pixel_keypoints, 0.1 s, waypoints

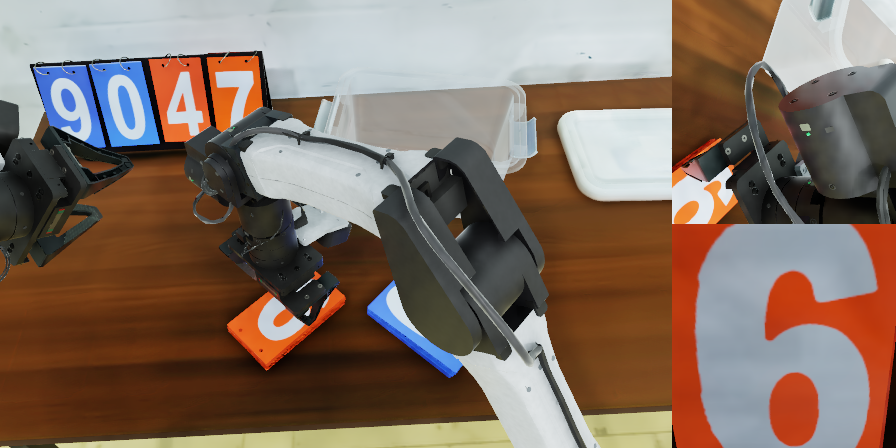R -67 86 751, 6 65 76, 70 52 -50, 98. L -230 -33 581, 52 -19 83, 60 -61 -52, 74. Camera 700, -3 -63 -78

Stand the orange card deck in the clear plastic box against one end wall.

R437519508421569507481648508 L145480499286404502249492497
